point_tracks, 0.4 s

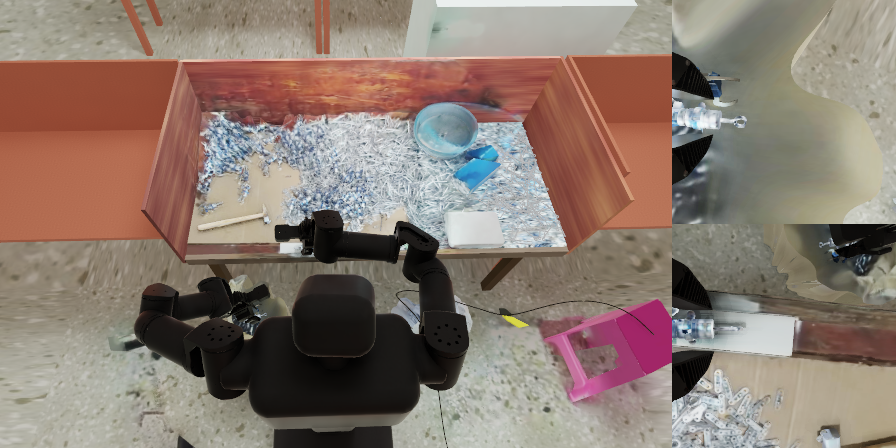R -111 76 1370, -25 32 91, -12 -95 30, 34. L -320 361 1539, 20 41 89, 41 79 -45, 30. Camera 1251, 1 -50 -87
0: (311.1, 235.5, 1.260)
1: (305.3, 252.9, 1.362)
2: (303.9, 238.1, 1.378)
10: (242.8, 308.7, 1.432)
11: (257.2, 320.8, 1.528)
12: (253.2, 309.5, 1.551)

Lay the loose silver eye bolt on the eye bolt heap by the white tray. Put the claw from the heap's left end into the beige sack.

0: (316.9, 230.4, 1.223)
1: (310.6, 246.6, 1.327)
2: (310.5, 235.2, 1.340)
10: (240.1, 303.9, 1.381)
11: (255.2, 316.8, 1.477)
12: (251.0, 305.1, 1.500)
